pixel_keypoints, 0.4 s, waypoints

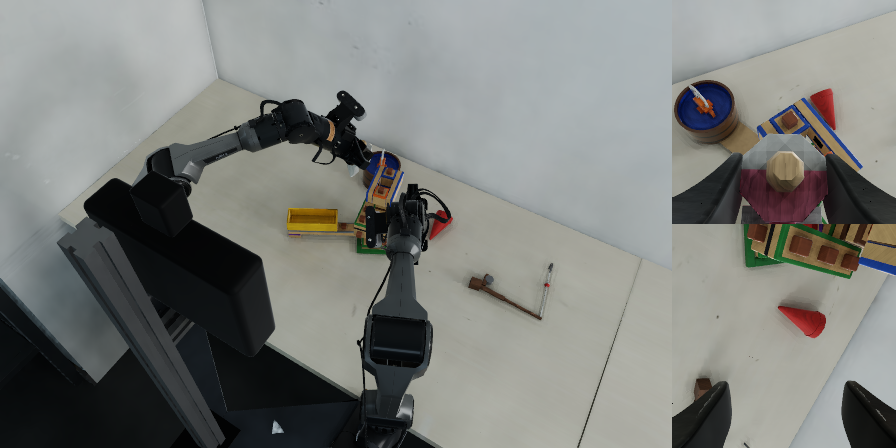R 171 7 1188, 23 9 97, 2 -100 9, 58. L 55 -163 1203, 59 13 80, 54 67 -51, 40. Camera 1176, -1 -61 -79

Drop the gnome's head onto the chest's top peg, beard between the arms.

R557513522575537516560494521 L492367500528393508522384492
